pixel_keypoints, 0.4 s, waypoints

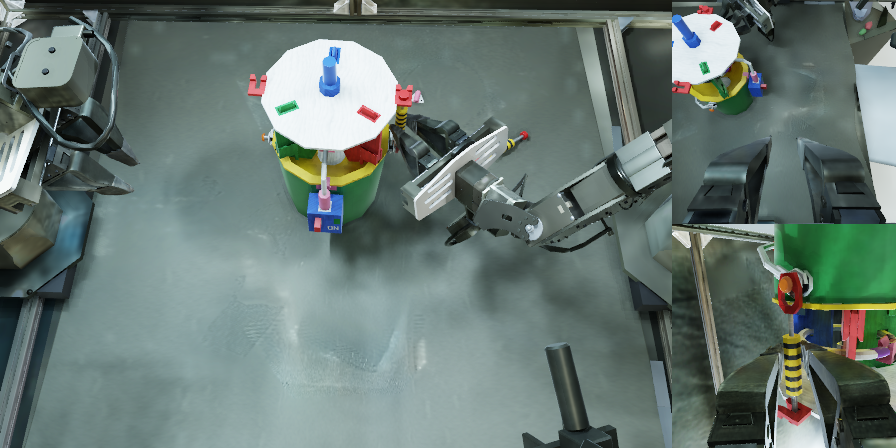R 82 -123 798, -62 -56 56, -77 58 -27, 12. L -202 -50 613, 64 36 68, -3 90 -44, 24. Camera 836, -1 -44 -90

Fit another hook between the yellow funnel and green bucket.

R635430501578340502550371498 L167334500286456498295392502
